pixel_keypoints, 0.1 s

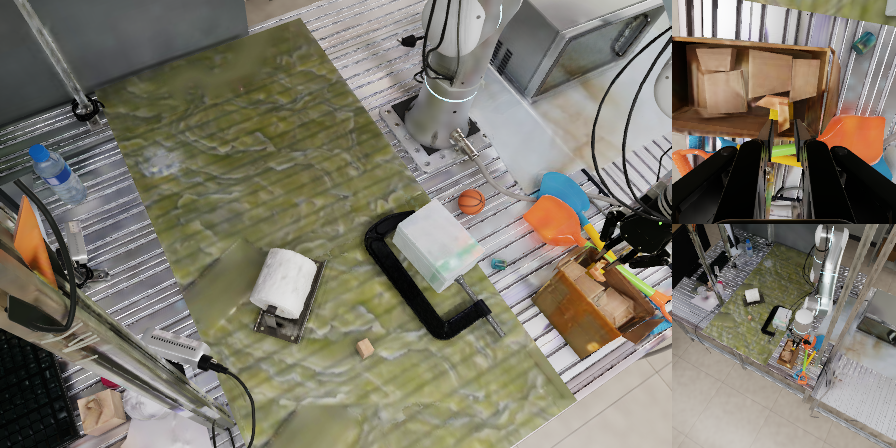R 522 67 938, -11 50 86, -61 -72 33, 20. Camera 1003, 5 -45 -89

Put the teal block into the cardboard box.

R812505495780564495761537497
